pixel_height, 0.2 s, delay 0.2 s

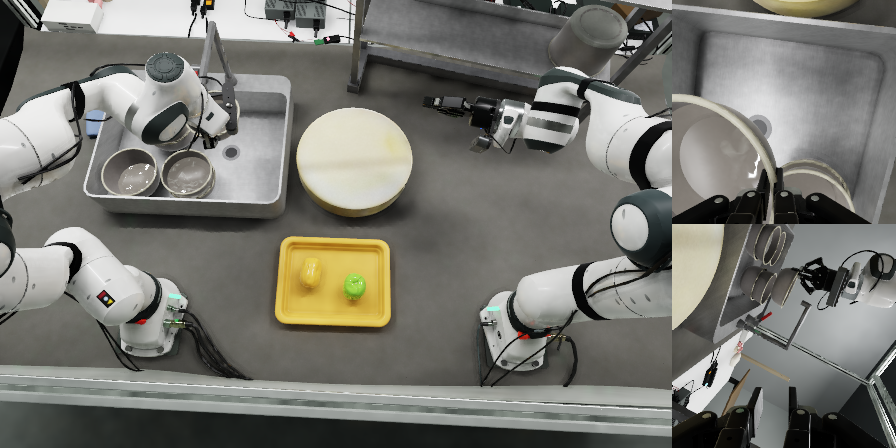R 250 869 664, -96 6 28, -18 -89 -42, 26. L -319 970 621, 0 98 18, 15 18 -97, 8. Camera 1220, 1 94 35, 100 -1 0

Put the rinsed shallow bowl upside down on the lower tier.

R404104356484487511500 L212132258502497503492
